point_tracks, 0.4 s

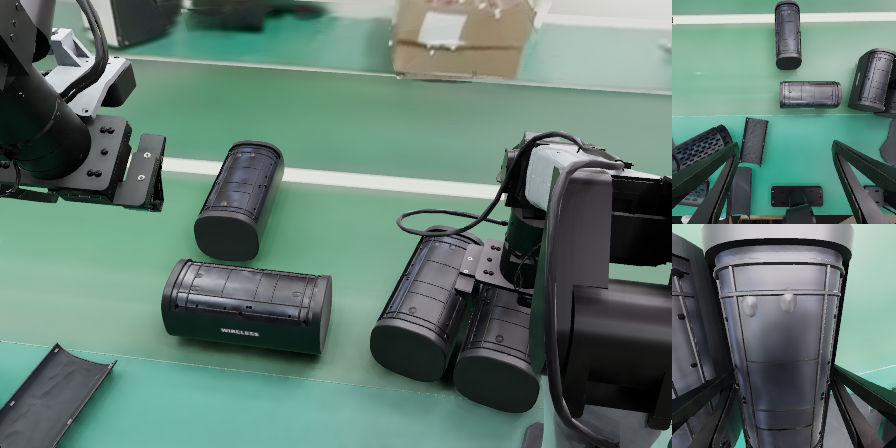R 222 109 766, 7 66 75, 93 24 -30, 96. L -215 -27 561, 6 37 93, 99 9 -10, 98. Camera 647, 0 -76 -64
0: (529.6, 251.0, 0.677)
1: (467.9, 298.6, 0.784)
2: (561.5, 324.5, 0.749)
10: (34.0, 126.5, 0.450)
11: (163.8, 199.8, 0.555)
12: (40.8, 188.3, 0.567)

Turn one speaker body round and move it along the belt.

0: (547.1, 233.0, 0.637)
1: (495.4, 279.5, 0.747)
2: (562.0, 298.7, 0.724)
10: (33.9, 126.5, 0.449)
11: (163.7, 199.8, 0.555)
12: (40.8, 188.2, 0.567)
